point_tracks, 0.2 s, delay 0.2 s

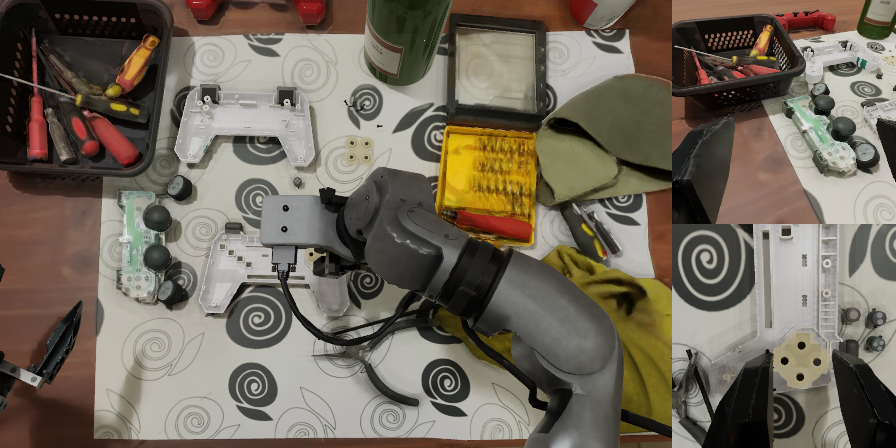R -16 30 782, -37 26 89, 3 -96 29, 31. L -279 65 691, 38 -80 45, 92 37 -12, 80. Camera 812, 0 -20 -98
0: (367.5, 222.7, 0.675)
1: (319.6, 276.8, 0.774)
2: (321.4, 229.4, 0.789)
10: (-44.8, 413.4, 0.636)
11: (82.2, 314.9, 0.685)
12: (-11.9, 273.8, 0.696)

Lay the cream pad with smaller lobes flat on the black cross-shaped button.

0: (366.3, 224.3, 0.691)
1: (319.7, 272.1, 0.792)
2: (321.1, 235.0, 0.804)
10: (-44.8, 413.4, 0.636)
11: (82.2, 314.9, 0.685)
12: (-11.9, 273.7, 0.696)
